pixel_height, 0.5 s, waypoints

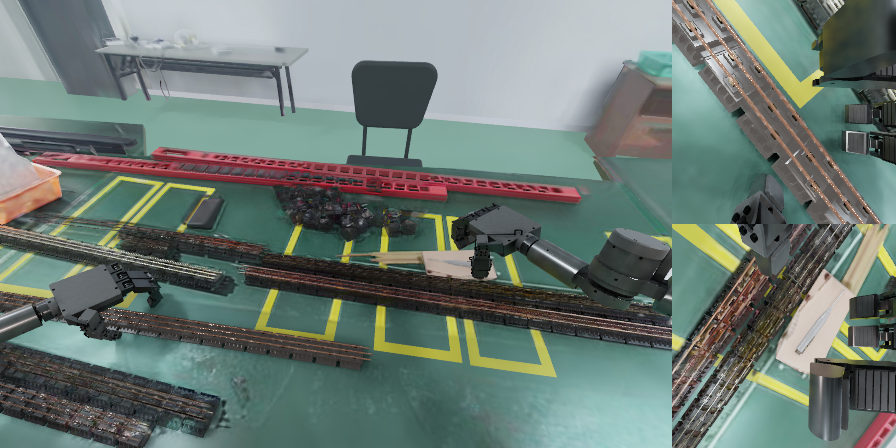R 336 571 532, -1 100 0, -16 0 -99, 79, tips -59 -48 147, -82 -138 145, -57 -157 143, -6 -90 64. L -508 675 443, -2 100 -6, 32 6 95, 82, tips -61 68 139, -75 158 130, -54 185 130, -11 105 32. Base. Camera 696, 0 66 75, 100 0 0

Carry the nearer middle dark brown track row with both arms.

R476257126500500500502t500500500i501501500m500501500r500500500 L125309042500499501505t500500500i500500500r500500500 B500500500
